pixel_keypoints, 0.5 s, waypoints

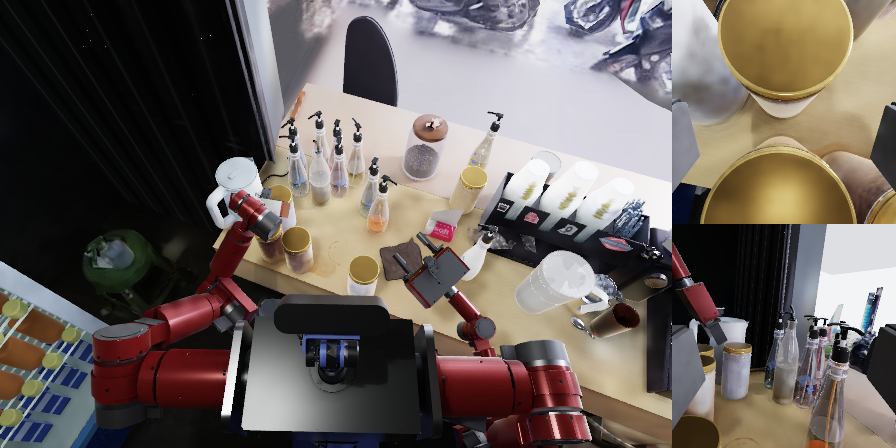R 195 62 1059, -65 -74 17, 75 -62 22, 78. L -201 -50 1219, 10 2 99, 98 16 -10, 78. Camera 1232, 0 -51 -86

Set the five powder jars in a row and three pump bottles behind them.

R578570501530563499546517508 L423472500450480500420472500
